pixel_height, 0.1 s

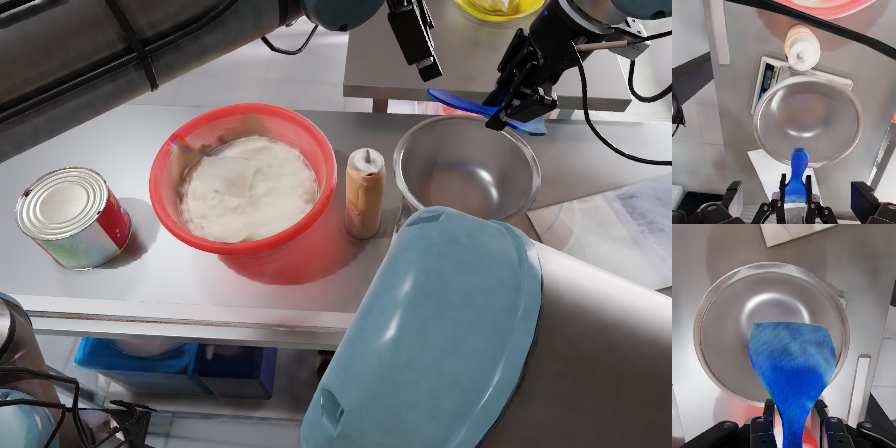R 214 472 474, -34 94 1, -5 0 -100, 33. L 108 373 473, 46 88 -5, 2 5 100, 87. Camera 781, -1 85 53, 100 1 0

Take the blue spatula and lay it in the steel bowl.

R495112309500500500467 L427051411500500500501
